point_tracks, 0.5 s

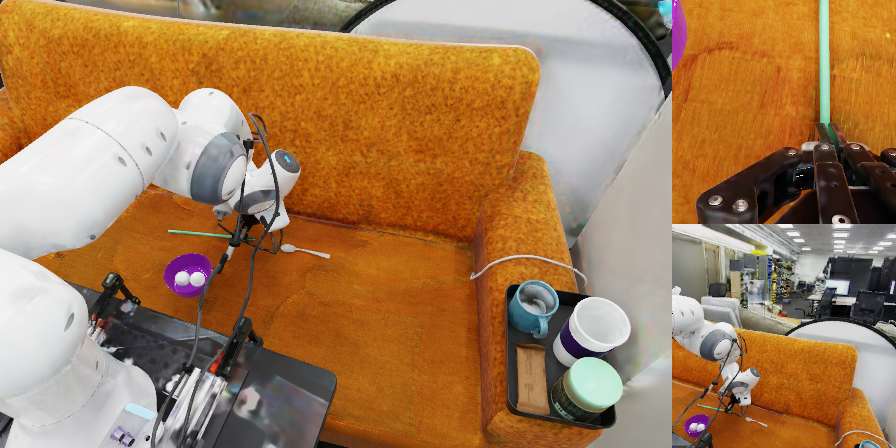R -275 31 1306, -49 51 71, 12 -76 63, 5. Camera 1065, 0 -61 -79
0: (252.6, 212.3, 1.221)
1: (235.8, 238.5, 1.298)
2: (238.0, 231.6, 1.314)

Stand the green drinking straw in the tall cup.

0: (253.1, 210.8, 1.217)
1: (236.6, 236.4, 1.296)
2: (238.4, 230.7, 1.309)
